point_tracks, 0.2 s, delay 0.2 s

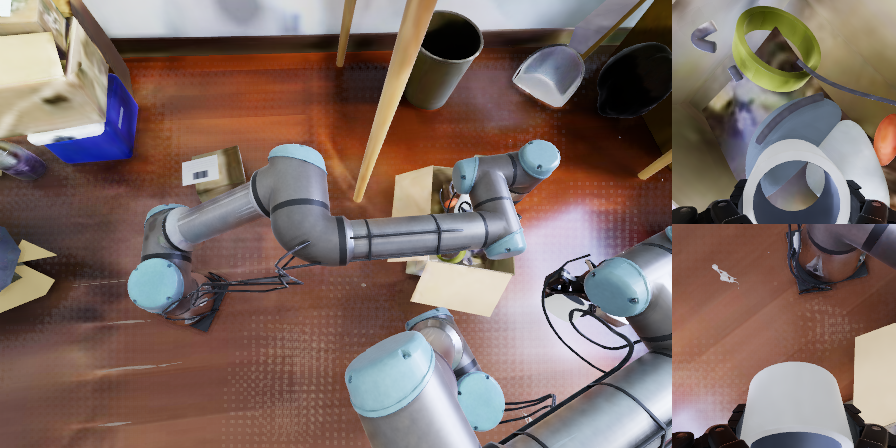R 522 182 726, -4 50 87, -86 -46 23, 76. L 436 -28 922, 9 34 94, -57 -75 33, 77. Camera 976, 6 -38 -92
0: (603.1, 285.8, 0.622)
1: (584.6, 313.8, 0.715)
2: (541.8, 292.3, 0.737)
10: (501.7, 197.2, 0.810)
11: (473.3, 202.3, 0.938)
12: (497.2, 226.9, 0.907)

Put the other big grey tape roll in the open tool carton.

0: (603.2, 285.9, 0.622)
1: (575.7, 309.3, 0.720)
2: (550.5, 296.7, 0.732)
10: (494.8, 203.3, 0.848)
11: (471.9, 212.8, 0.969)
12: (485.1, 226.6, 0.951)
